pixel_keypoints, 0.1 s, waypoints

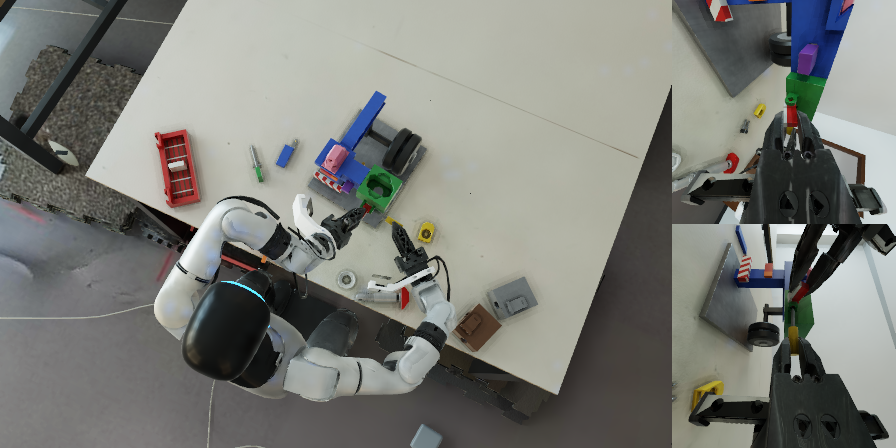R 126 7 1296, -42 -89 19, 2 -21 -98, 12. L 51 -21 1292, 68 -49 54, 24 -56 -80, 16. Camera 1398, 0 -23 -97

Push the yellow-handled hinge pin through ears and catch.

R585581500558506495560503505 L485528499525481505523489495
